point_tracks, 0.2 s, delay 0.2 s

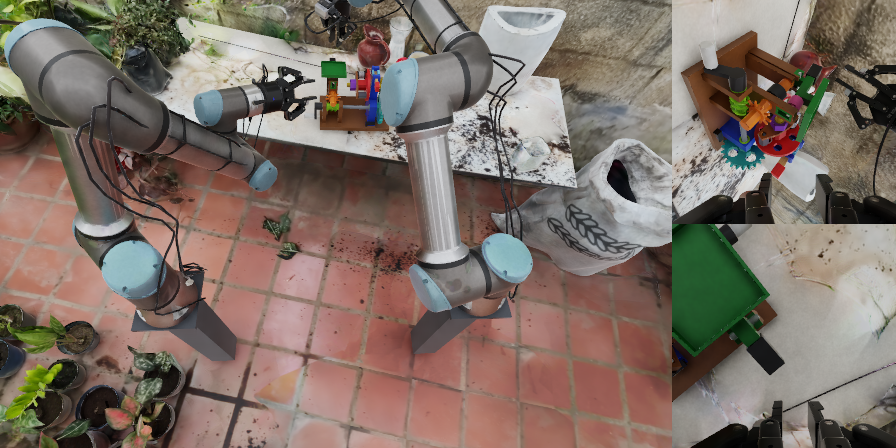R -1 -586 1206, -6 36 93, -78 -60 18, 24. L -70 -372 1047, 75 -35 56, -7 -89 -46, 40. Camera 944, 2 -50 -87
0: (338.4, 6.1, 1.094)
1: (341.1, 43.5, 1.202)
2: (330.4, 36.5, 1.210)
10: (274.0, 96.5, 0.980)
11: (309.6, 78.0, 1.033)
12: (311.8, 100.7, 1.060)

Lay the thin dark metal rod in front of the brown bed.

0: (343.2, 13.9, 1.186)
1: (341.3, 50.8, 1.286)
2: (338.8, 41.5, 1.304)
10: (274.1, 96.5, 0.980)
11: (309.6, 78.1, 1.033)
12: (311.8, 100.7, 1.060)
